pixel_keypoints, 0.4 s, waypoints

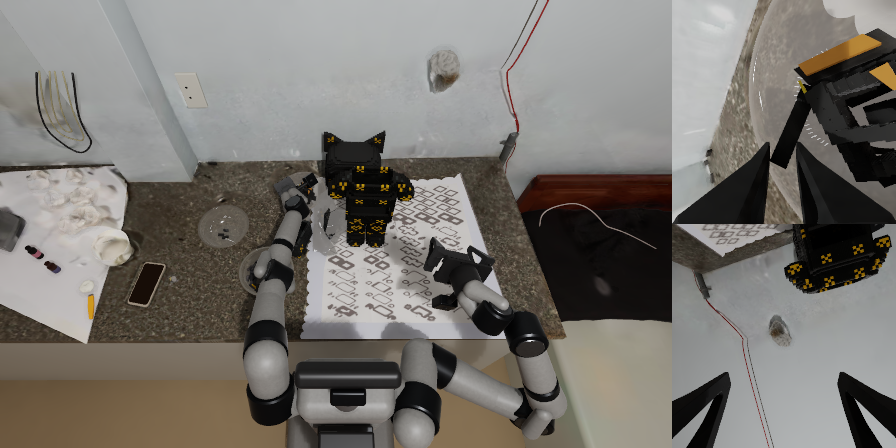R 259 50 817, 0 -60 80, -96 -21 -16, 88. L -183 -130 1370, -20 -24 95, 48 82 31, 22. Camera 1140, 0 -54 -84

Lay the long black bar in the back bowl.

R630593500639542500592526499 L455454485454451485450441488
